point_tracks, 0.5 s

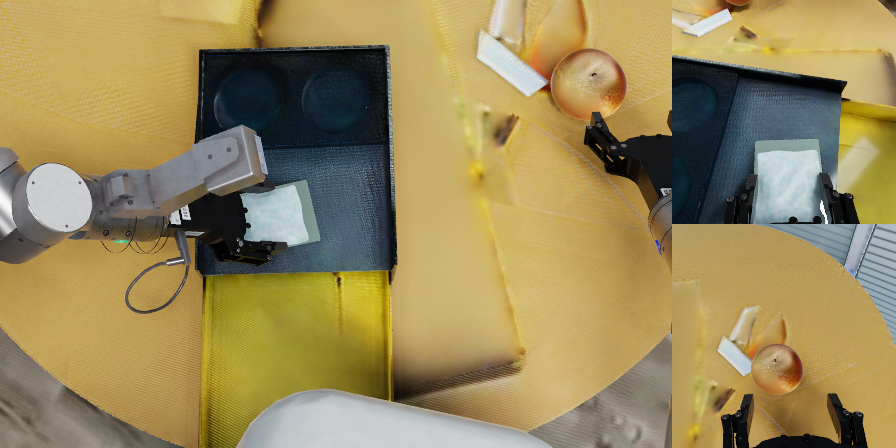R 299 -100 979, -4 -63 78, 100 -3 3, 70. L -70 -7 992, 69 4 72, 22 94 -27, 58. Camera 1046, 0 -26 -96
0: (674.0, 196.2, 0.885)
1: (591.5, 124.4, 0.977)
2: (681.2, 122.1, 0.980)
10: (170.4, 211.3, 0.906)
11: (274.9, 253.6, 0.982)
12: (259.3, 181.6, 1.003)

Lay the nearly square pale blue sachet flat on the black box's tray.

10: (171.6, 216.7, 0.921)
11: (275.6, 263.3, 0.997)
12: (257.2, 180.8, 1.020)
